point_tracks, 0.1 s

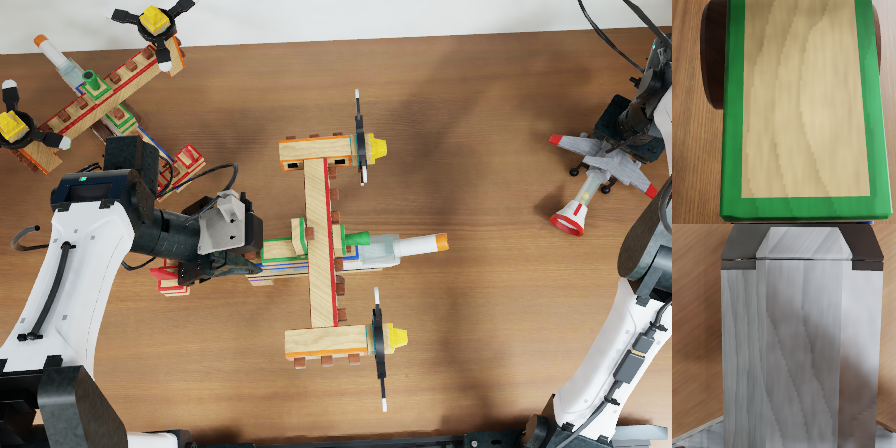R 471 -135 929, 17 13 98, 82 53 -21, 52. L -115 43 747, 72 22 66, 6 93 -37, 32. Camera 893, -1 -36 -93
0: (645.7, 121.1, 0.812)
1: (599.1, 132.3, 0.937)
2: (638.8, 154.0, 0.922)
10: (168.0, 238.5, 0.668)
11: (250.3, 274.9, 0.737)
12: (250.1, 238.5, 0.756)

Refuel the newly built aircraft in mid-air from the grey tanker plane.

0: (641.0, 126.8, 0.820)
1: (594.2, 138.8, 0.945)
2: (633.7, 160.1, 0.930)
10: (168.0, 238.4, 0.668)
11: (250.2, 263.6, 0.743)
12: (250.2, 249.5, 0.751)
